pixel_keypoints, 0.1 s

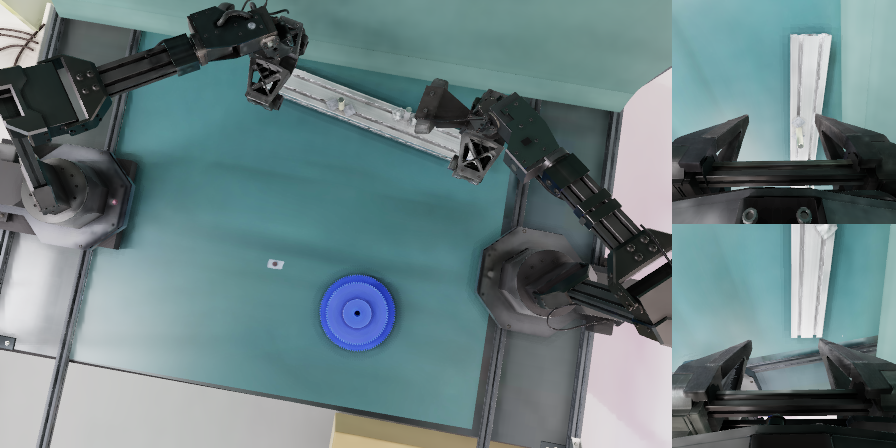R 241 -133 976, 0 11 99, 37 -93 10, 72. L -100 -262 995, 2 11 99, 38 -92 9, 73. Camera 1115, 0 -11 -99

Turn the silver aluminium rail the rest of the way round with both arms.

done
